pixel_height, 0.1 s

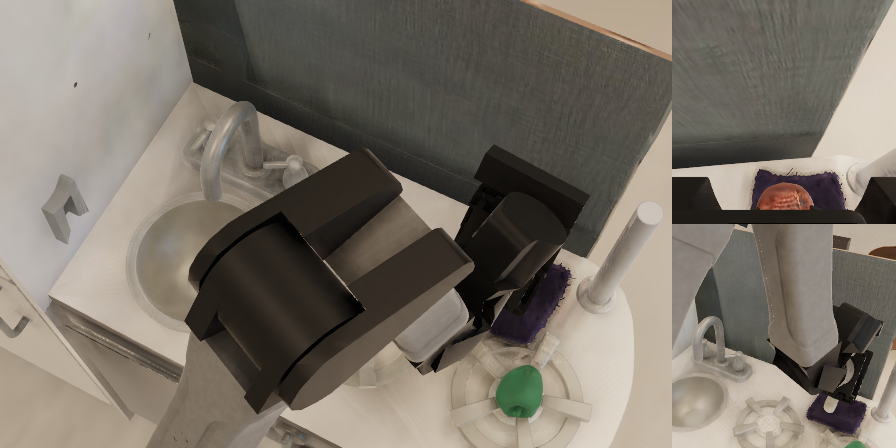R 164 905 379, 41 61 68, 85 1 -53, 35. Camera 971, 0 91 42, 100 0 0

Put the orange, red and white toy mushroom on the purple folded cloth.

R506261055497499501488
